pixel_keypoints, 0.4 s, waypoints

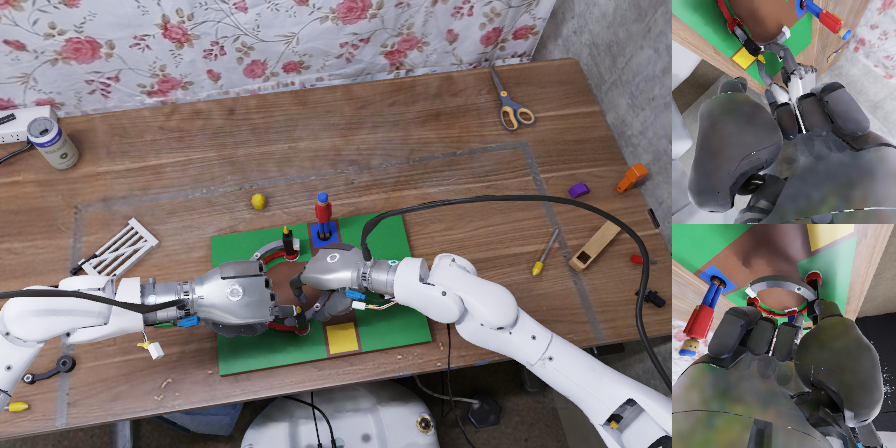R -47 149 959, -19 55 81, 63 70 -34, 23, tips -67 -148 224, -63 -180 226, -24 -140 128, -9 -151 127, 10 -155 115. L -100 151 855, 22 22 95, 84 -53 -7, 31, tips -68 152 208, -67 193 209, -31 151 116, -11 156 108, 6 158 101. Camera 1037, 0 -45 -89

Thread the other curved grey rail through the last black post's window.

R485570492467603494484634492t500499500i500501500 L410633500453627500424654500t500500500i500499500r500500500l500500500
